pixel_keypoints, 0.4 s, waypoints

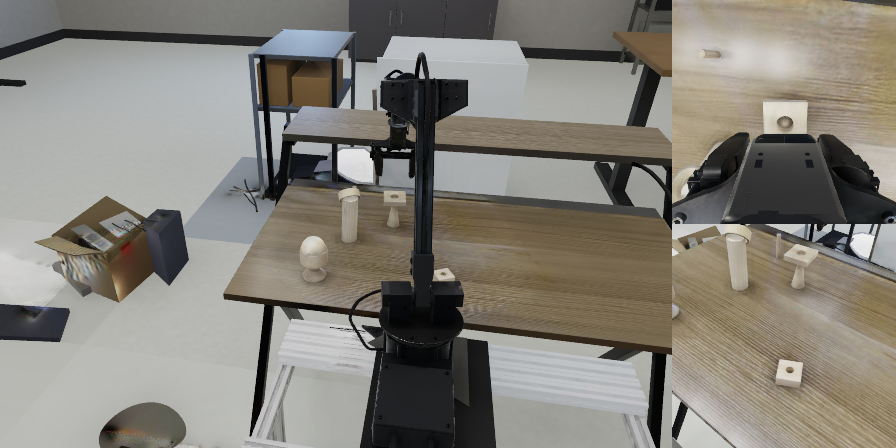R 113 -102 997, 1 82 57, 100 4 -6, 50. Camera 548, 0 -86 -52

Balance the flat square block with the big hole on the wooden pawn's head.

done
